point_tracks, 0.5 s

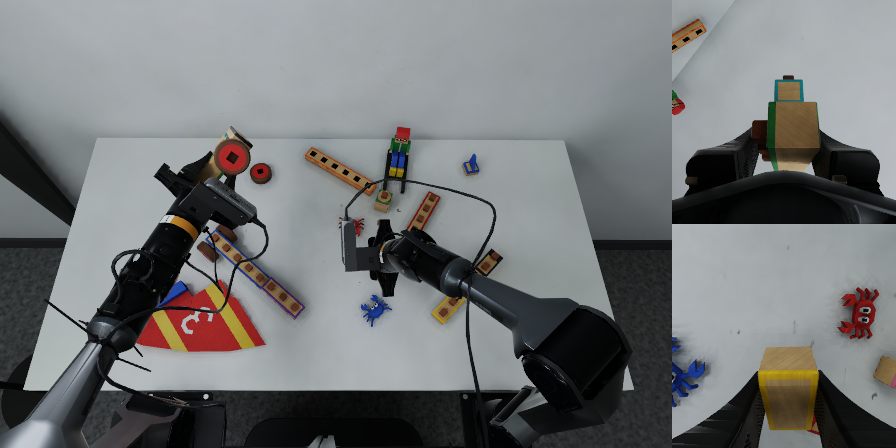R 79 73 863, -18 13 98, -4 -99 12, 31. L -196 -93 702, 24 -74 63, -72 -57 -39, 43. Camera 884, 1 -42 -91
0: (392.9, 256.5, 0.745)
1: (375.4, 271.9, 0.859)
2: (374.1, 247.1, 0.866)
10: (185.5, 221.2, 0.625)
11: (202.8, 156.6, 0.689)
12: (234.2, 180.0, 0.714)

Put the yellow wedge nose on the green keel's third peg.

0: (398.9, 272.9, 0.703)
1: (365.1, 266.6, 0.814)
2: (362.7, 248.8, 0.806)
10: (197.6, 225.7, 0.637)
11: (218.0, 183.3, 0.735)
12: (242.3, 197.6, 0.740)
